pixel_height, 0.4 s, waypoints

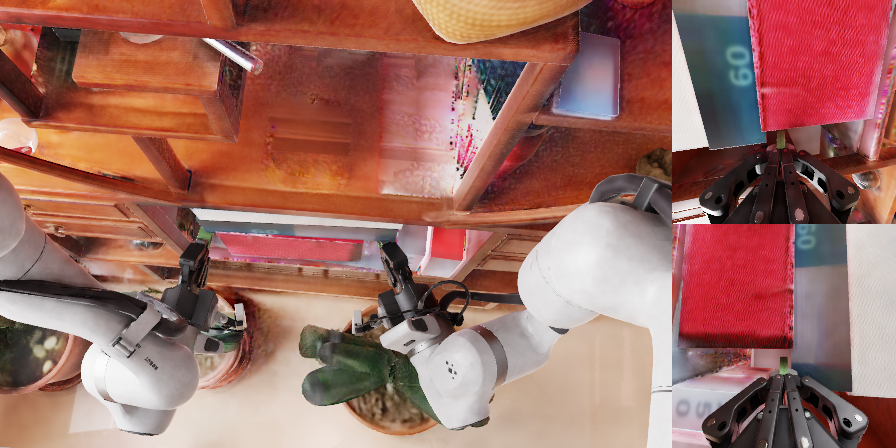R 78 1113 289, -38 12 92, -4 -99 11, 0. L -229 1123 292, 22 14 97, -3 99 -14, 0. Camera 1291, 0 96 27, 100 0 0

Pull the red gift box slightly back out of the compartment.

R378240178501499499501 L206233176502504499501
